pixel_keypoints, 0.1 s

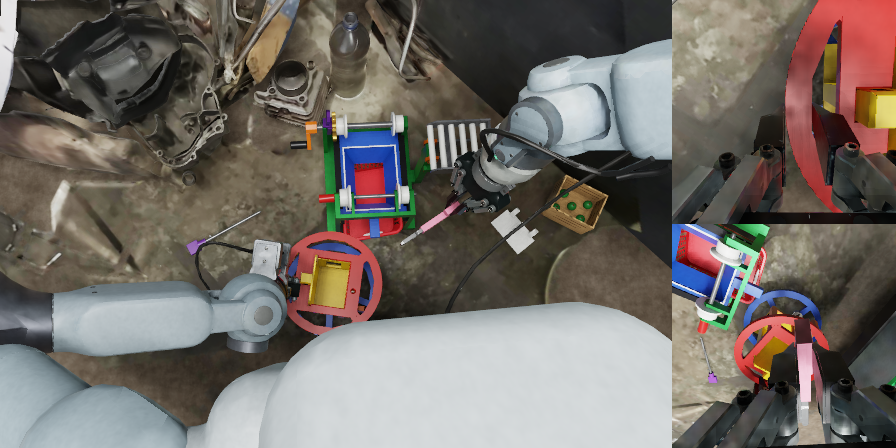R 181 -23 845, -22 36 91, 56 81 -18, 10. L -105 105 1050, 4 -4 100, 99 14 -3, 17. Camera 1194, 0 -22 -98

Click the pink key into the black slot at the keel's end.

R623428518588472514596486517 L437595500452581500441579500
